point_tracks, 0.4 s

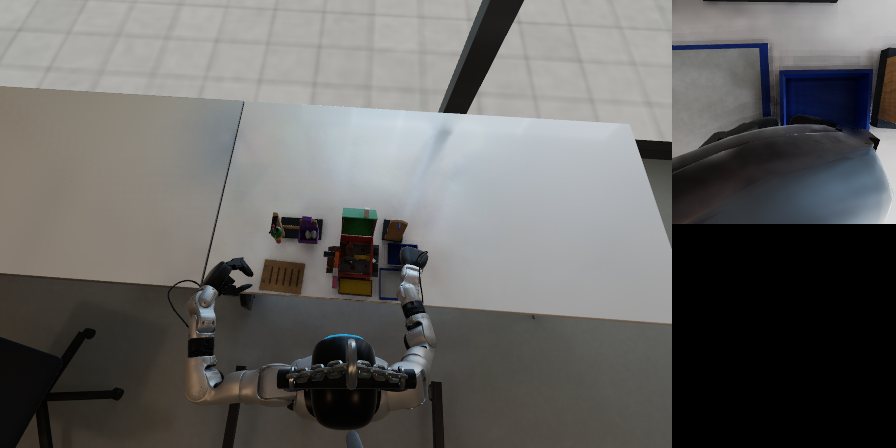R 227 139 1162, -26 34 91, 8 -93 37, 9, tips -29 75 131, -26 87 123, -56 38 53. L -246 160 969, 87 19 46, -1 -91 41, 21, tips 29 68 127, 29 96 124, 58 42 50. Camera 1137, 0 -40 -92
0: (419.3, 255.9, 1.053)
1: (402.5, 268.9, 1.157)
2: (402.6, 260.8, 1.167)
3: (-0.029, 0.075, 0.131)
4: (-0.026, 0.087, 0.123)
5: (-0.056, 0.038, 0.053)
10: (205.3, 274.9, 0.914)
11: (250.0, 273.3, 0.977)
12: (248.7, 287.3, 0.960)
13: (0.029, 0.068, 0.127)
14: (0.029, 0.096, 0.124)
15: (0.058, 0.042, 0.050)

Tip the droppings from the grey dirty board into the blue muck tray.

0: (423.8, 254.0, 1.024)
1: (406.0, 271.0, 1.123)
2: (406.2, 256.0, 1.143)
3: (-0.029, 0.072, 0.132)
4: (-0.026, 0.089, 0.124)
5: (-0.056, 0.039, 0.053)
10: (205.3, 274.9, 0.914)
11: (250.1, 272.2, 0.978)
12: (248.6, 288.3, 0.959)
13: (0.029, 0.069, 0.127)
14: (0.029, 0.095, 0.124)
